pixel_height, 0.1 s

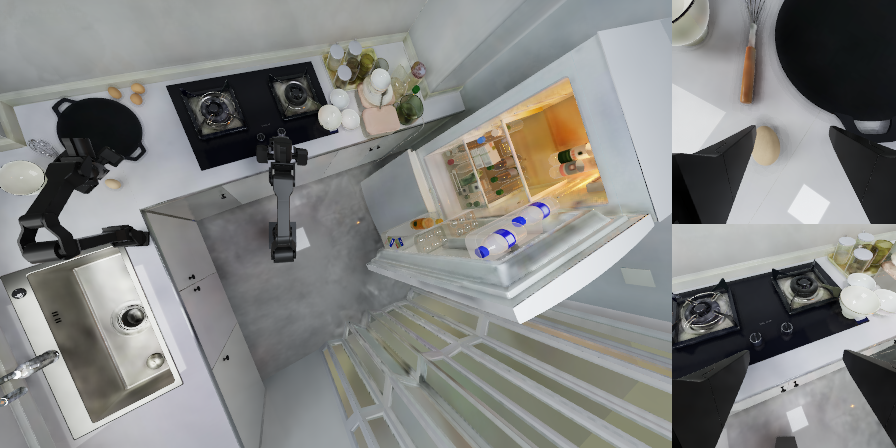R 0 835 362, -1 66 75, 100 -1 3, 86. L -699 1024 270, -40 88 26, 57 1 82, 68. Camera 1115, 26 96 7, 97 -26 0

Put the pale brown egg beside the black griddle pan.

R282148280500500500500 L101178084500494501499
